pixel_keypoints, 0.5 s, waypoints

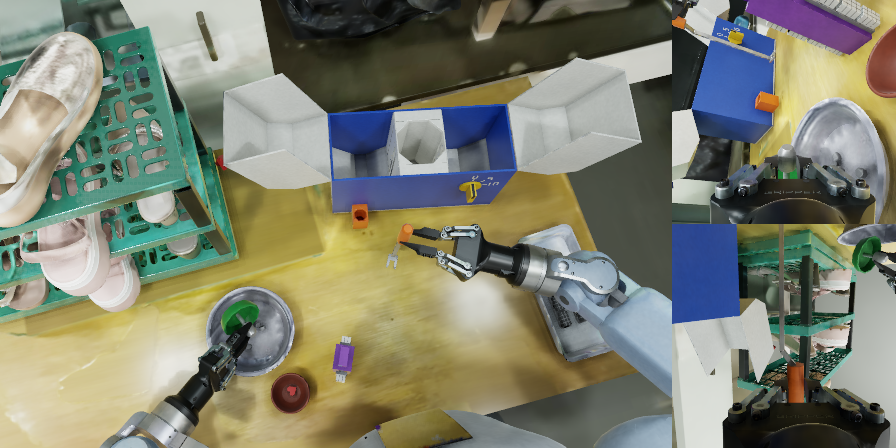R 114 22 945, -97 -24 -1, -23 94 -27, 18. L -161 195 1080, 53 -65 54, 2 65 76, 20. Camera 1178, 0 -27 -96

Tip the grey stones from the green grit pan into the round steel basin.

R642547500572512498569529503 L370734490418662477410651502
